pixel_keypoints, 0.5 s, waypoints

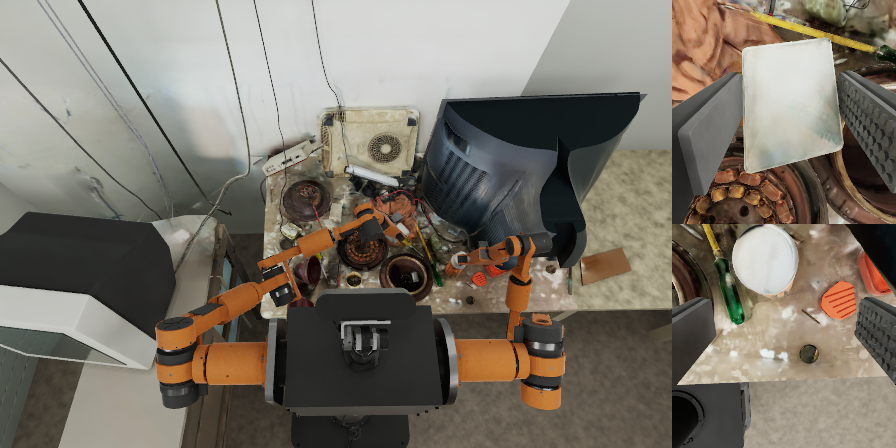R 454 129 1362, 1 22 97, 100 2 -1, 73. L 222 25 1455, 45 20 87, 52 74 -43, 50. Camera 1460, -1 -47 -88

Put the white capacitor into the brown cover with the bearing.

R648550500622558500650558500 L555547499573572487570550487
